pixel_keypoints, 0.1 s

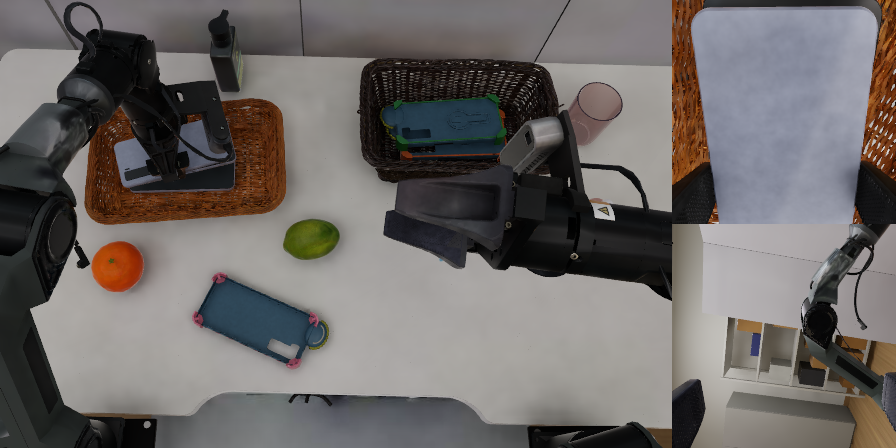R 53 -9 466, -99 -14 2, 0 18 98, 99. L -241 -108 895, -1 35 94, 31 89 -33, 75. Camera 907, 1 -35 -94

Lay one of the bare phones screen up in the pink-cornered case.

R725515500579454494561502504 L307322465344408479328364462
